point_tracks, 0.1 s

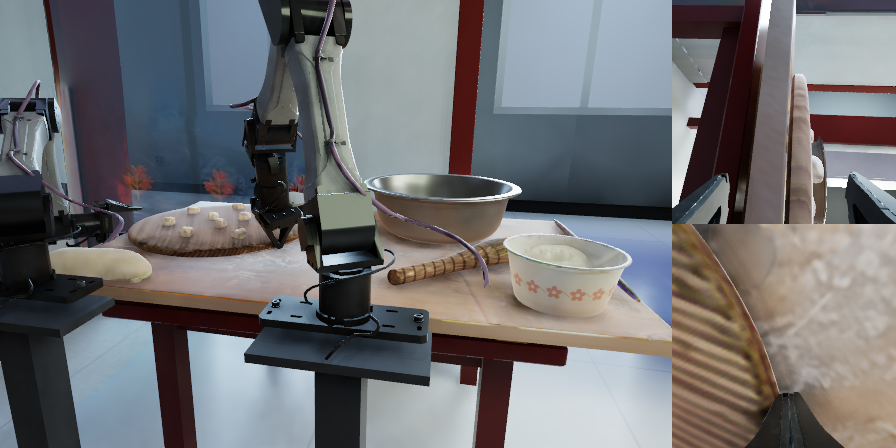R -116 37 941, 1 83 56, 53 47 -71, 0. L -491 -7 1145, 79 -10 60, 4 -98 -21, 56. Camera 294, 0 -97 -26
0: (273.3, 190.5, 0.874)
1: (276.4, 239.7, 0.948)
2: (280.8, 244.6, 0.934)
10: (82.0, 226.0, 1.073)
11: (135.9, 205.9, 1.138)
12: (137.4, 236.1, 1.153)

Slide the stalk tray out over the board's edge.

0: (260.3, 188.0, 0.899)
1: (263.9, 235.1, 0.976)
2: (267.7, 240.1, 0.962)
10: (82.0, 226.0, 1.073)
11: (135.9, 206.0, 1.138)
12: (137.4, 236.0, 1.153)
